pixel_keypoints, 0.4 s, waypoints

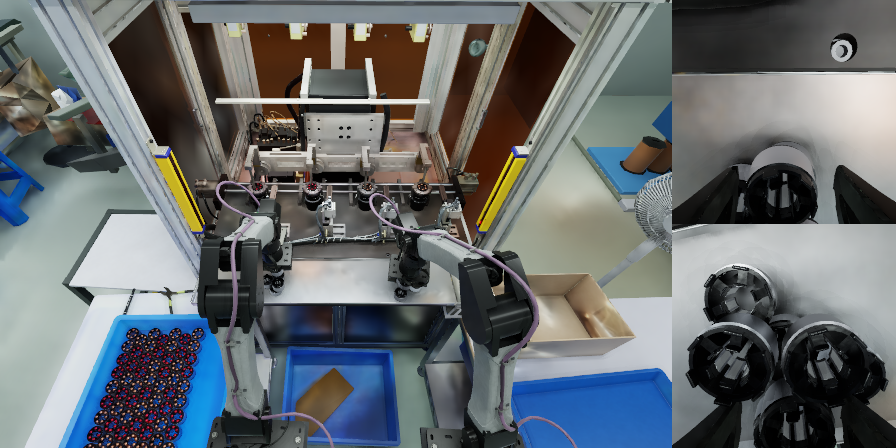R 194 159 950, 3 51 86, 98 14 -11, 50. L -171 125 976, 0 51 86, 100 0 0, 50. Camera 876, 0 -64 -77

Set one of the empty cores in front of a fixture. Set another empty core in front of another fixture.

R575561502558585500580589501 L435538502452565501431565501
